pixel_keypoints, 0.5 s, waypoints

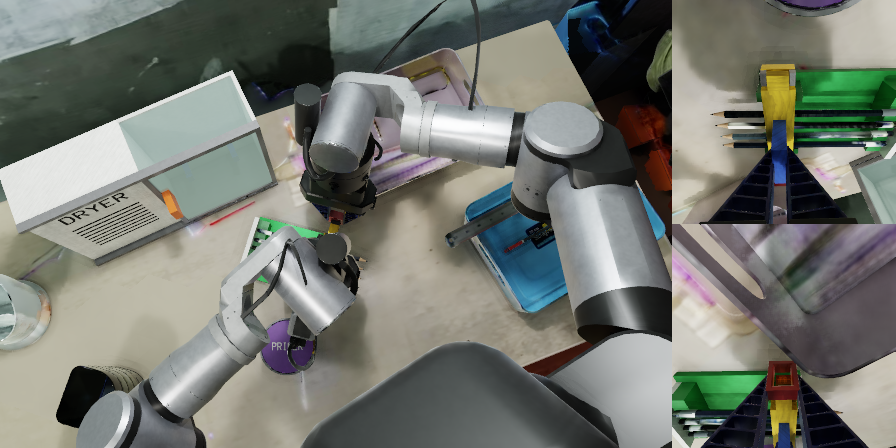R 1 -12 971, -4 37 93, 97 24 -6, 28. L -20 60 928, 6 4 100, -96 -26 7, 12. Camera 982, 0 -25 -97

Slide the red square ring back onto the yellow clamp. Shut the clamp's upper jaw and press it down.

R502455498490494498510502498 L482560505481554504493559505
